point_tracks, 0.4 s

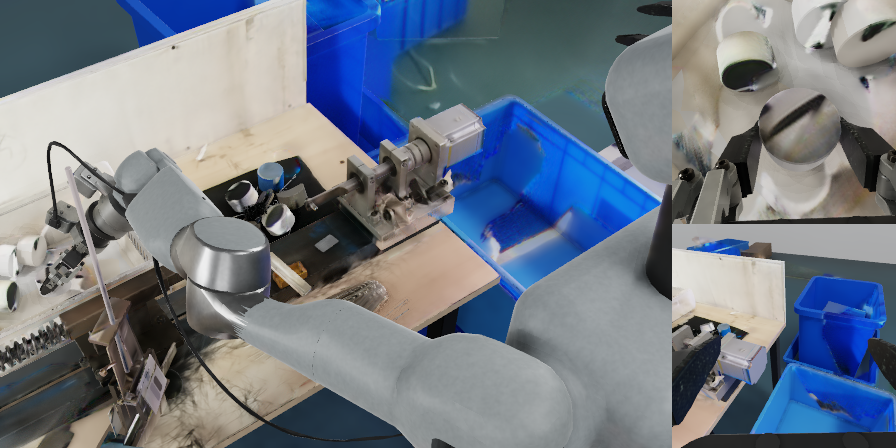R 449 -309 1248, -81 -19 55, 54 -60 59, 100. L -472 95 1352, -64 55 54, 22 -53 82, 52. Camera 1077, 0 -69 -72
0: (709.3, 28.3, 1.182)
1: (613.4, 42.5, 1.213)
2: (638.6, 6.7, 1.284)
10: (87.9, 242.1, 1.288)
11: (64.5, 268.3, 1.381)
12: (42.7, 293.7, 1.323)

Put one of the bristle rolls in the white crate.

10: (87.1, 243.7, 1.287)
11: (57.7, 276.9, 1.364)
12: (48.3, 287.9, 1.339)
